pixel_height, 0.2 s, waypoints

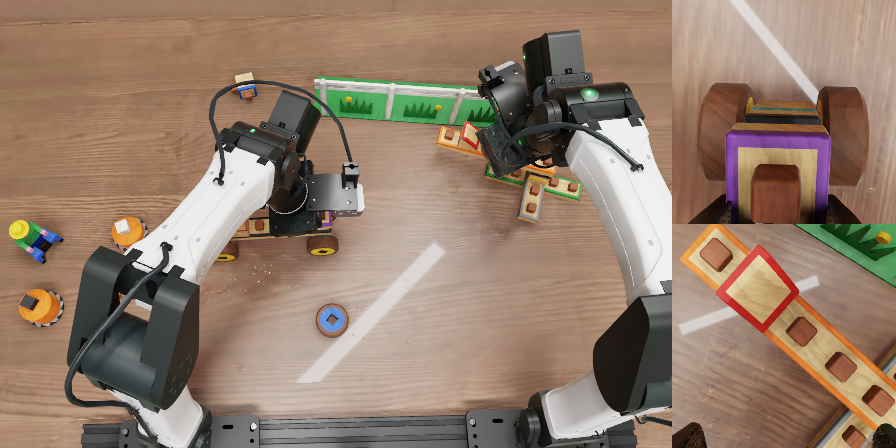R 243 735 381, -5 93 35, 90 -11 43, 58. L -41 813 298, 26 96 3, 6 2 -100, 31. Camera 903, 0 94 33, 100 0 0

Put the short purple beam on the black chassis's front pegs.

R505143167500500500499 L310218080497500502469
